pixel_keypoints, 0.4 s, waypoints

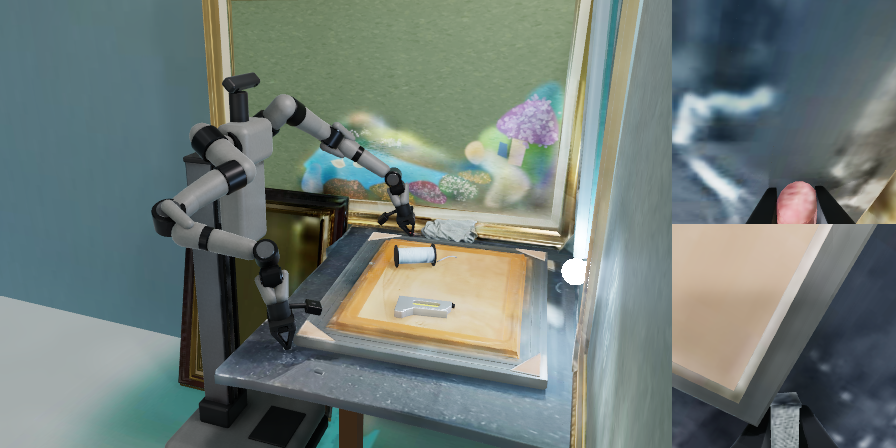R -129 317 1559, 17 92 37, 18 34 -92, 10. L 295 35 2331, 33 85 42, 12 -48 87, 13. Camera 847, 0 -94 -34

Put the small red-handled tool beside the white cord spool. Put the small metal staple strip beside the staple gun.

R440598488449654486450661490 L564459491572497489572500494
